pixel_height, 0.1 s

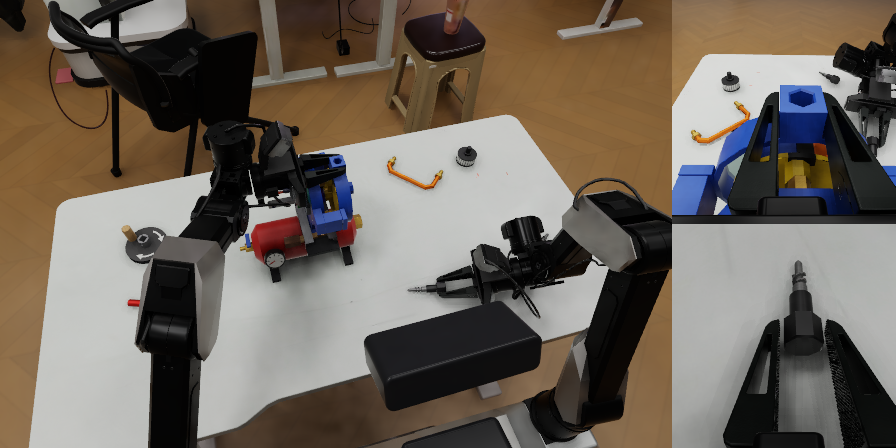R 215 789 393, -92 39 -1, -1 -1 100, 27. L 1 562 512, 97 0 26, 26 0 -97, 24. Camera 805, 0 82 57, 100 0 0

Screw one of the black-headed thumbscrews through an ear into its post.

R444287015500500500473 L337165242500500500476
